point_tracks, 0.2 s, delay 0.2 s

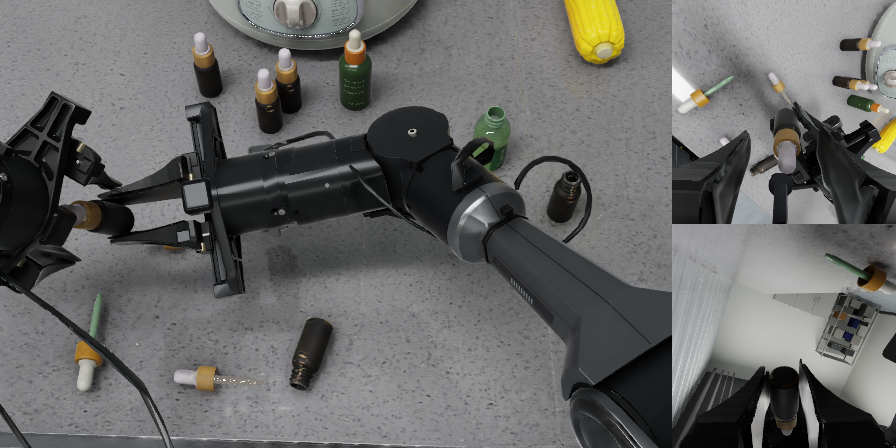R -159 -3 668, -98 19 11, 17 98 -14, 22. L -178 -6 616, 27 10 96, 48 -87 -5, 51. Camera 690, -2 -51 -86
0: (279.1, 188.9, 0.656)
1: (120.0, 192.5, 0.671)
2: (127.8, 247.0, 0.666)
10: (-38.8, 193.6, 0.501)
11: (102.8, 170.4, 0.614)
12: (54.3, 260.9, 0.618)

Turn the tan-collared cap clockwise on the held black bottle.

0: (279.1, 188.9, 0.656)
1: (120.9, 199.0, 0.671)
2: (126.9, 240.3, 0.666)
10: (-46.1, 193.9, 0.502)
11: (86.0, 170.1, 0.617)
12: (65.8, 257.7, 0.616)
